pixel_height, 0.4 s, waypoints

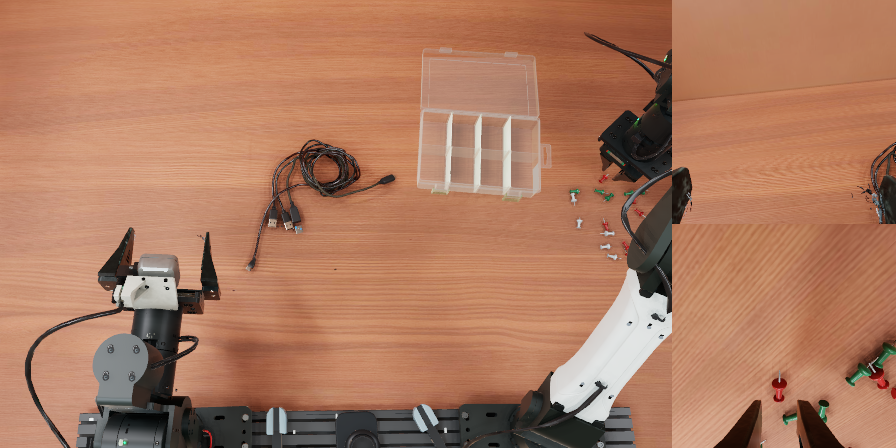R 436 846 352, 0 100 -3, 68 -2 -73, 18. L -224 708 199, 2 9 100, 99 13 -3, 93. Camera 881, -1 96 30, 100 1 0

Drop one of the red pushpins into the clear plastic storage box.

R606176009500500501499 L169240174
